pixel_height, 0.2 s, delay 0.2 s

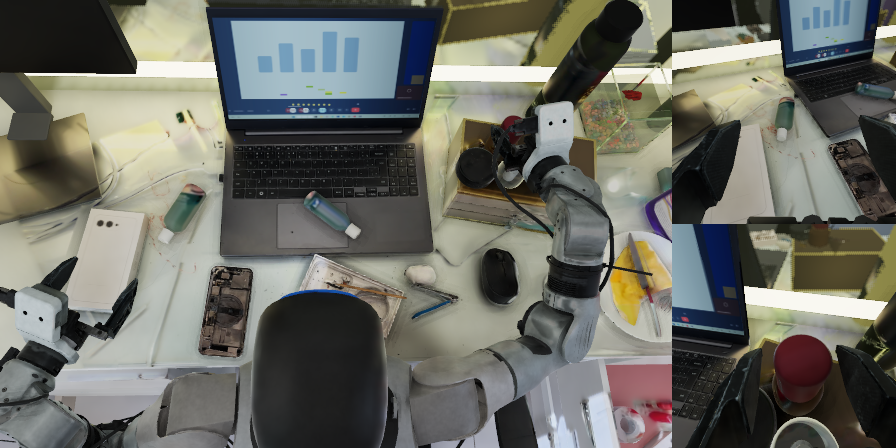R 295 667 410, -20 41 89, 98 1 22, 50. L -278 656 168, 34 25 91, 94 -1 -34, 82. Camera 839, 4 94 35, 100 -4 0

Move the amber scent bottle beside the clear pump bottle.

R511126171500500500495
